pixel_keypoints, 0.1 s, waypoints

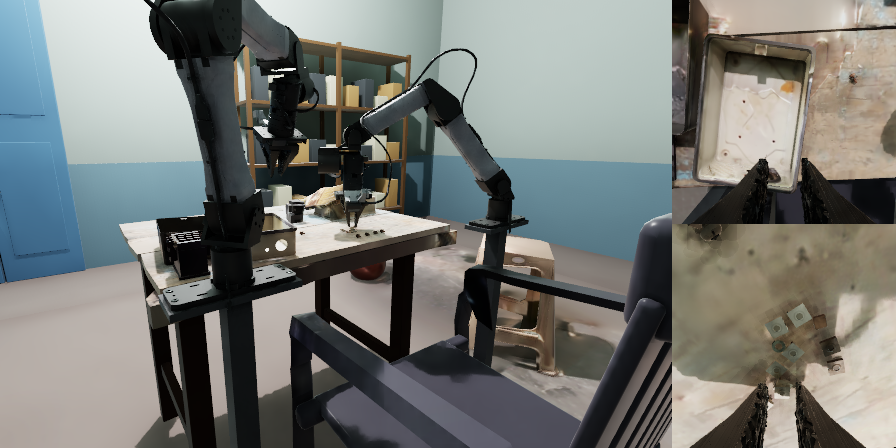R 48 -5 1010, 0 97 24, -100 2 -9, 19. L -137 -122 788, -21 84 50, 84 -11 53, 22. Camera 245, 0 -97 -23

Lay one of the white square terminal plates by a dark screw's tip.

R517439502524499502508500501 L447342500448420498433421503
